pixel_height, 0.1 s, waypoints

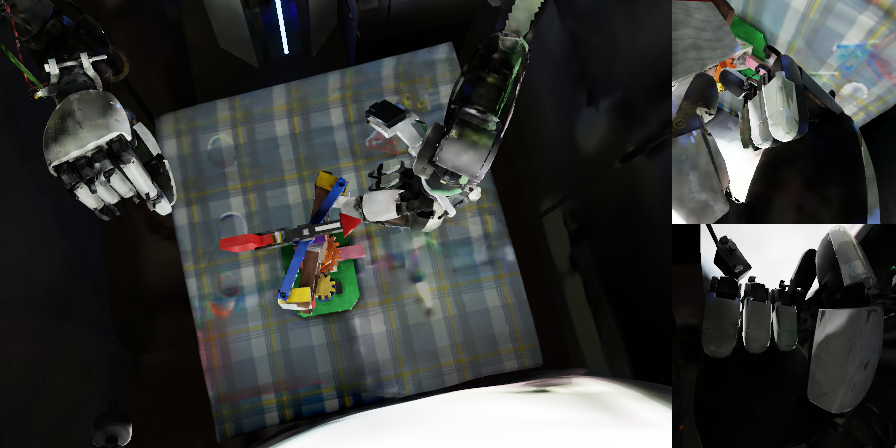R -193 814 190, 89 31 -33, -4 78 63, 4, tips 40 88 68, 40 58 73, 22 77 8, 37 76 -6, 51 75 -20. L 21 970 209, -73 39 -56, 38 91 15, 4, tips 44 -83 64, 42 -51 66, 27 -70 9, 41 -69 -5, 55 -66 -17. Camera 1104, 0 98 20, 100 0 0

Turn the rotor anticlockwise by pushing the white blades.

R166202290499500502498t500501500i500500500 L348207132500494501497t500500500i500500500
